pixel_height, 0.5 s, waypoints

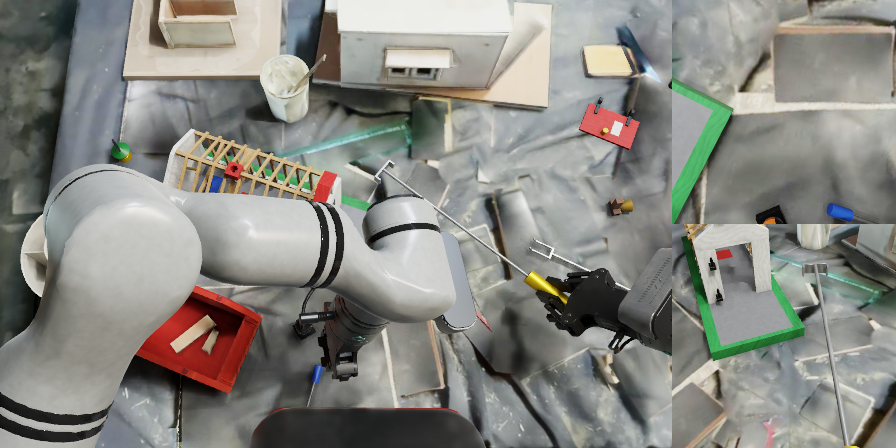R 270 771 172, -50 76 41, 64 0 77, 18. L -11 754 98, -18 98 -10, 15 -7 -99, 35. Camera 853, -1 95 32, 100 1 0

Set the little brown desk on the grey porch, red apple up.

R553291081500500500482 L355324121500509460465
